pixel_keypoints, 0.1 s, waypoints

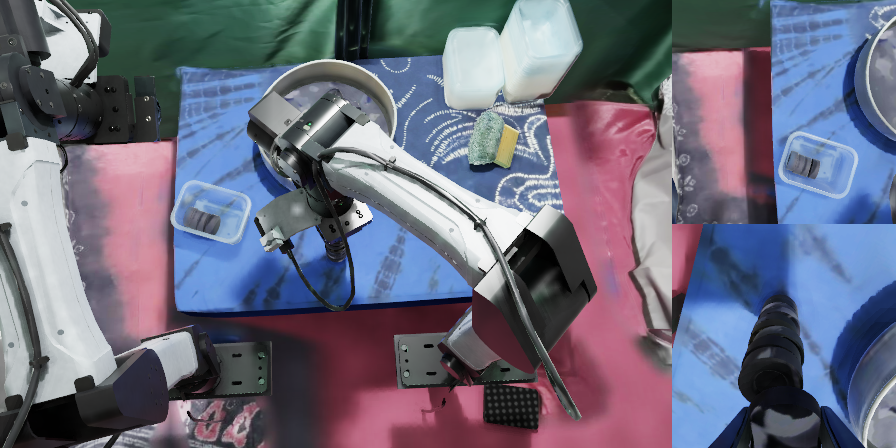R -1 -5 769, 5 33 94, -48 -82 32, 31. L -259 -128 633, 0 -17 98, 100 -4 -1, 98. Camera 869, -1 -30 -95

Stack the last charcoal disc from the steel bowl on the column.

R495449485505516491491476487 L225330500327332500226338500
